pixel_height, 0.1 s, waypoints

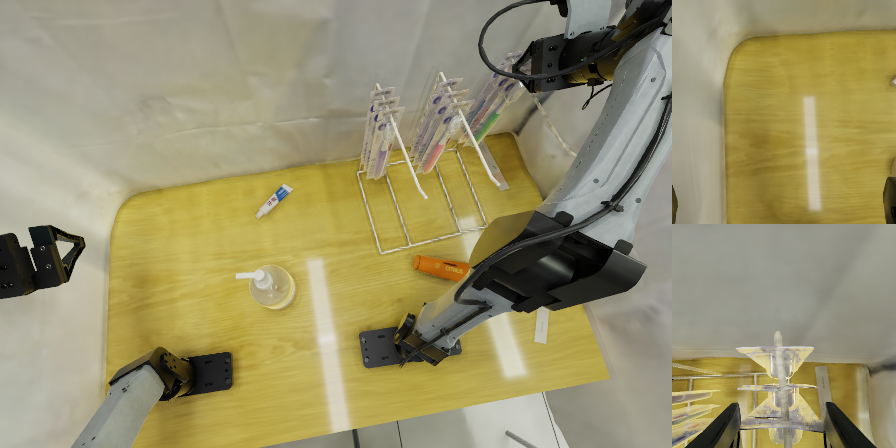R 302 402 393, -14 77 63, 97 0 23, 41. L -384 396 99, -10 86 49, 99 2 16, 98. Camera 723, -1 95 32, 100 1 0

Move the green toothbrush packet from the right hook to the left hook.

R531066322500500500497
